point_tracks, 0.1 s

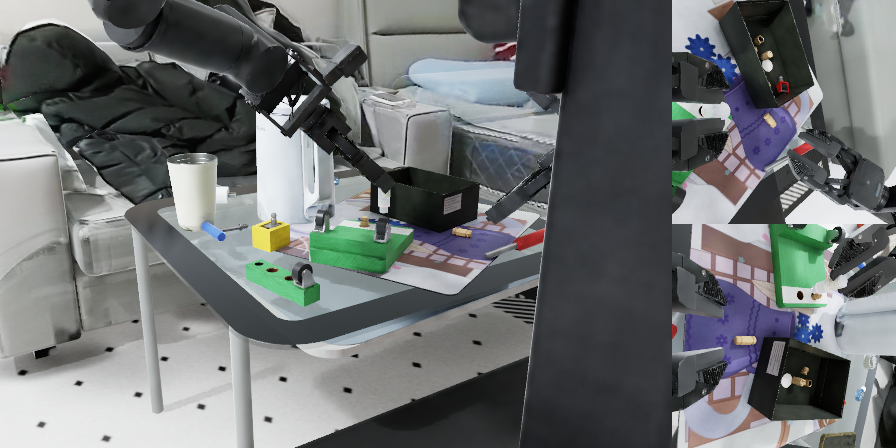R 269 -20 1052, -62 55 56, 49 -28 83, 35. L 76 -72 1047, 69 57 44, 30 33 -89, 15. Camera 387, 0 -94 -33
0: (554.9, 168.5, 0.985)
1: (492.0, 216.3, 1.029)
2: (501.1, 207.5, 1.074)
10: (331.7, 135.2, 0.994)
11: (385.4, 183.9, 1.032)
12: (377.8, 178.2, 1.063)

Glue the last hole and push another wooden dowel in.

0: (556.1, 170.2, 0.991)
1: (493.5, 217.4, 1.036)
2: (503.1, 208.6, 1.082)
10: (334.3, 135.5, 0.996)
11: (386.1, 183.0, 1.040)
12: (381.7, 179.8, 1.058)
